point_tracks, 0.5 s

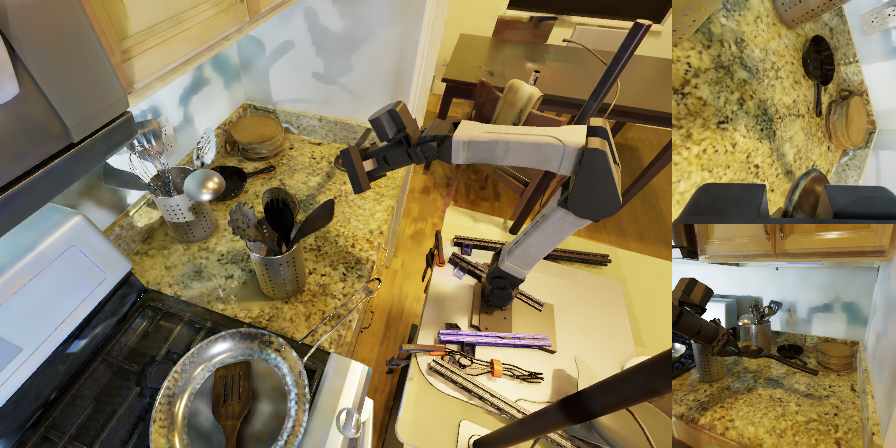R 48 -134 789, -68 14 72, -34 -93 -14, 7. Camera 704, 0 -67 -75
0: (394.9, 155.3, 0.703)
1: (357.2, 174.8, 0.791)
2: (353.6, 164.3, 0.787)

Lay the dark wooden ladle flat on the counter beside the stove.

0: (387.3, 175.0, 0.770)
1: (354.8, 190.5, 0.862)
2: (351.7, 183.7, 0.858)
